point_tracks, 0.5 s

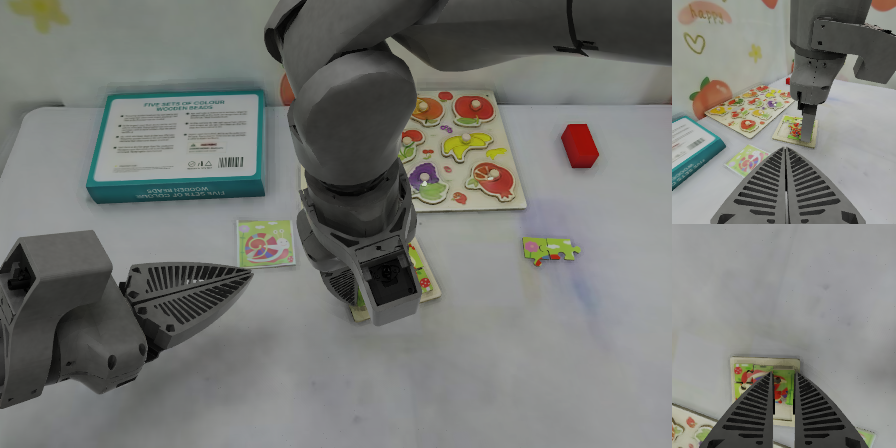R 33 71 613, 9 47 88, -94 32 -7, 26. L -94 56 538, 70 -16 70, 58 70 -43, 0. Camera 584, 3 -54 -84
0: (360.5, 239.8, 0.508)
1: (386.0, 281.7, 0.615)
2: (346.5, 295.5, 0.611)
10: (116.7, 315.3, 0.455)
11: (243.3, 289.5, 0.534)
12: (232.9, 274.1, 0.542)

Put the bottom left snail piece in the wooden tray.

0: (362.4, 243.7, 0.512)
1: (386.7, 285.1, 0.619)
2: (349.7, 298.4, 0.615)
10: (116.9, 315.2, 0.454)
11: (243.5, 289.3, 0.534)
12: (233.0, 274.0, 0.542)
